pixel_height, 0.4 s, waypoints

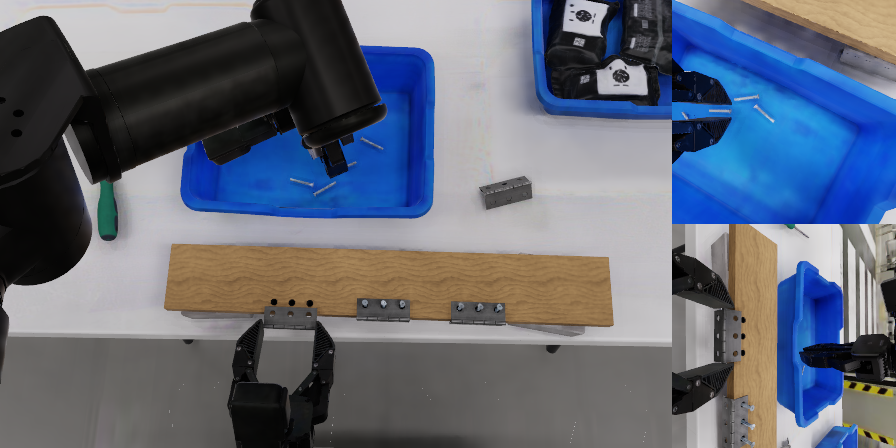R -99 789 113, 3 53 85, 100 1 -4, 64. L -50 809 339, 5 100 2, -39 0 92, 14. Camera 854, -5 95 30, 100 5 0

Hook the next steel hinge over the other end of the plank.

R291321064499500500489 L332161045500500500501
